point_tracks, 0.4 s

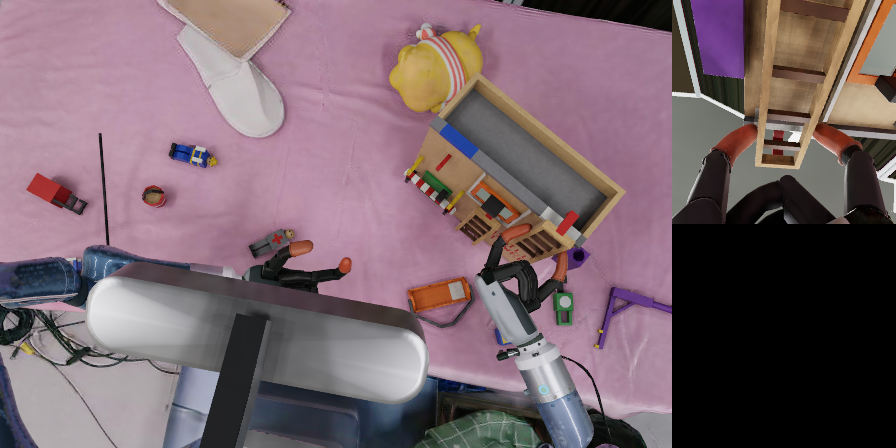R 283 25 838, 58 -80 -13, -76 -59 27, 46, tips 29 98 122, 23 136 141, 4 69 73, -14 77 67, -32 79 67. L -14 45 858, 67 -52 -53, 73 35 58, 59, tips -17 84 129, -3 136 152, 7 71 81, 25 77 72, 45 80 77. Camera 1111, 0 -18 -98
0: (490.0, 311.9, 0.853)
1: (565.4, 257.4, 0.829)
2: (523.9, 227.9, 0.847)
3: (0.029, 0.098, 0.122)
4: (0.023, 0.136, 0.141)
5: (0.004, 0.069, 0.073)
6: (-0.014, 0.077, 0.067)
7: (-0.032, 0.079, 0.067)
10: (272.5, 295.6, 0.921)
11: (346.4, 265.1, 0.881)
12: (304.0, 246.6, 0.835)
13: (-0.017, 0.084, 0.129)
14: (-0.003, 0.136, 0.152)
15: (0.007, 0.071, 0.081)
16: (0.025, 0.077, 0.072)
17: (0.045, 0.080, 0.077)

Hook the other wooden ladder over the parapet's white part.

0: (489.4, 310.2, 0.856)
1: (550.7, 246.1, 0.839)
2: (538.3, 237.2, 0.845)
3: (0.029, 0.097, 0.122)
10: (272.6, 295.7, 0.921)
11: (348.2, 265.9, 0.882)
12: (302.2, 245.9, 0.832)
14: (-0.003, 0.135, 0.152)
